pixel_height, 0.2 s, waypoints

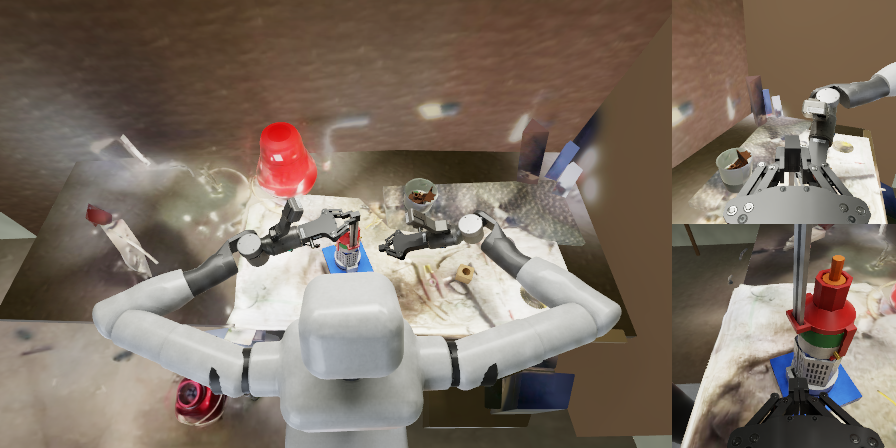R 126 945 488, -91 42 1, 1 0 100, 0. L 33 776 490, 94 -8 32, 32 0 -95, 15. Camera 1135, -1 86 52, 100 1 0

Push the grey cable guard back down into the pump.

R381248191 L351219352500500500485
